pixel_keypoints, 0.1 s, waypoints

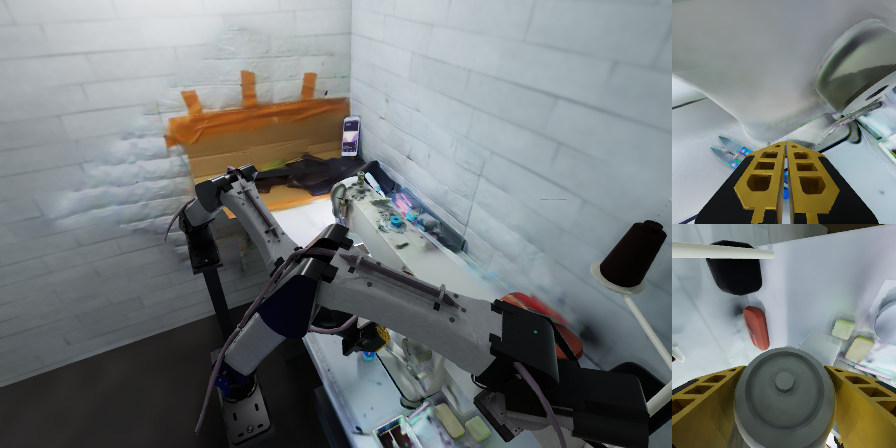R 285 252 522, 45 35 82, -72 69 10, 74. L 101 237 720, 82 43 37, 3 61 -79, 0. Camera 680, 0 -80 -60

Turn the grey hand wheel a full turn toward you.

R673773514708716493666773517 L501643501548679501547667501
